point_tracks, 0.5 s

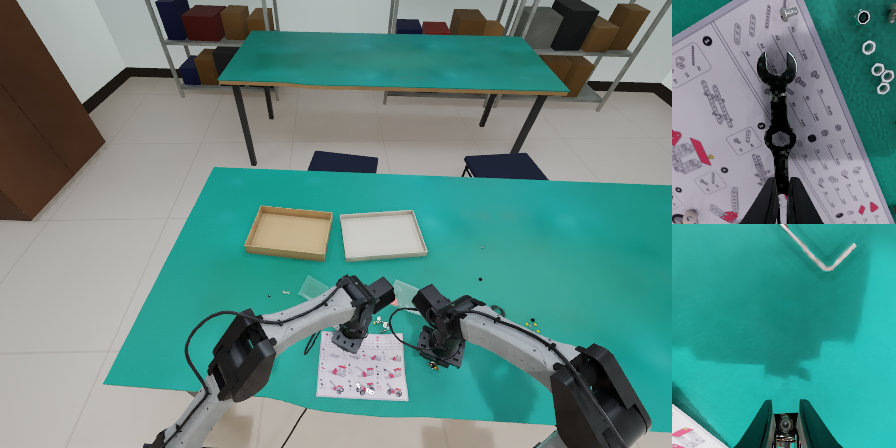R 248 345 813, 1 67 74, 90 31 -29, 13. L 39 311 838, -1 67 74, 48 -65 59, 8. Camera 883, 0 -66 -75
0: (444.6, 339.8, 0.725)
1: (426.7, 355.9, 0.818)
2: (439.7, 361.6, 0.808)
10: (353.0, 322.1, 0.749)
11: (353.1, 337.5, 0.846)
12: (348.4, 346.6, 0.830)

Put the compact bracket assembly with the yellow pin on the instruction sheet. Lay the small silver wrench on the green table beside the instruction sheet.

0: (416.0, 333.8, 0.713)
1: (402.3, 351.3, 0.806)
2: (412.8, 356.1, 0.797)
10: (330.9, 331.8, 0.725)
11: (334.5, 348.3, 0.820)
12: (327.6, 354.7, 0.809)
